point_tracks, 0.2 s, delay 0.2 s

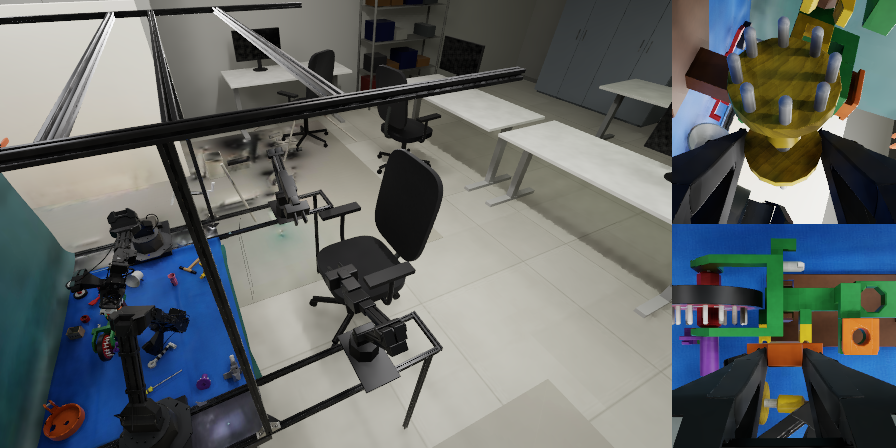R -797 299 1157, -46 76 45, -32 -62 72, 17. L -758 355 1265, -96 -7 27, -19 -56 -81, 37. Camera 1182, 0 -77 -63
0: (114.8, 285.9, 1.103)
1: (108.3, 313.4, 1.144)
2: (110.2, 305.0, 1.170)
10: (164.3, 321.2, 1.233)
11: (133.7, 314.0, 1.242)
12: (143.7, 318.9, 1.288)

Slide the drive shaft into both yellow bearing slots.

0: (114.8, 285.9, 1.103)
1: (108.7, 311.4, 1.150)
2: (109.7, 306.8, 1.164)
10: (165.3, 324.2, 1.245)
11: (135.5, 316.0, 1.252)
12: (137.4, 318.9, 1.265)
